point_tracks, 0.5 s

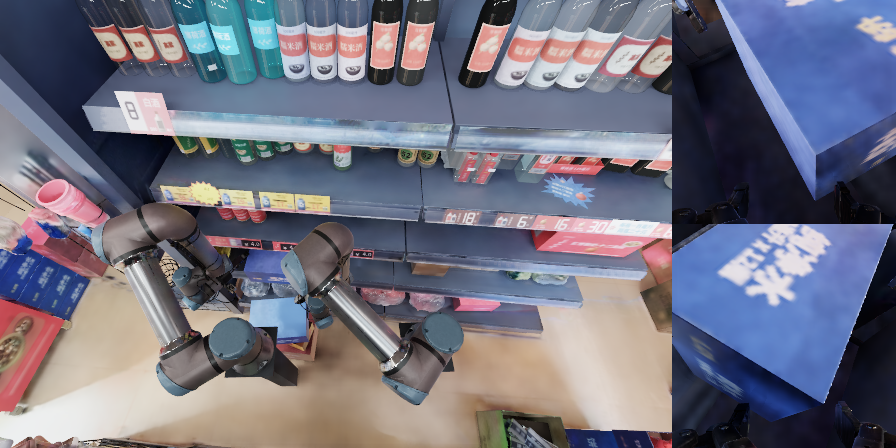R -174 187 1379, -41 -72 56, -50 -34 -80, 71. L -427 147 1387, 59 -61 53, -41 33 85, 70. Camera 729, -2 -55 -83
0: (308.2, 284.9, 1.312)
1: (304.7, 265.8, 1.415)
2: (293.2, 261.4, 1.342)
10: (226.2, 272.5, 1.324)
11: (244.7, 257.1, 1.425)
12: (247.6, 252.6, 1.349)

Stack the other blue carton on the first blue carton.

0: (313.3, 299.1, 1.286)
1: (306.5, 279.7, 1.388)
2: (302.6, 272.0, 1.313)
10: (218.3, 284.0, 1.269)
11: (234.0, 267.2, 1.381)
12: (238.6, 260.8, 1.313)
